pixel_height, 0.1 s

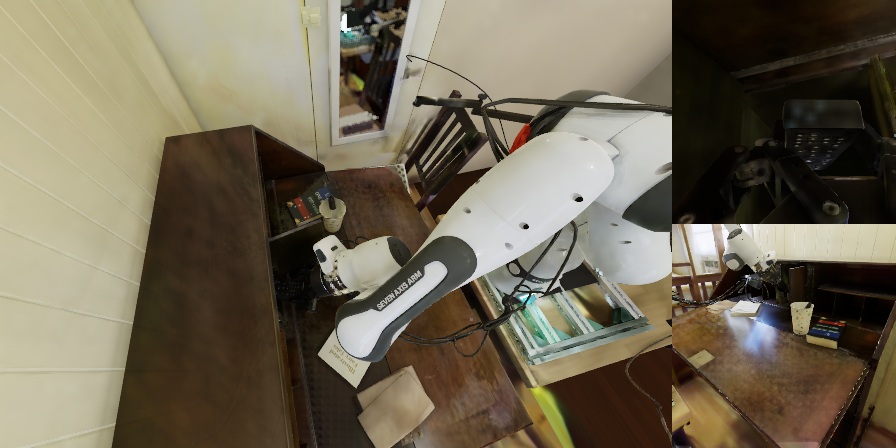R -106 644 185, -68 74 2, -6 -3 -100, 58. Camera 746, 1 85 52, 100 -1 0

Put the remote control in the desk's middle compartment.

R283290072503502502482
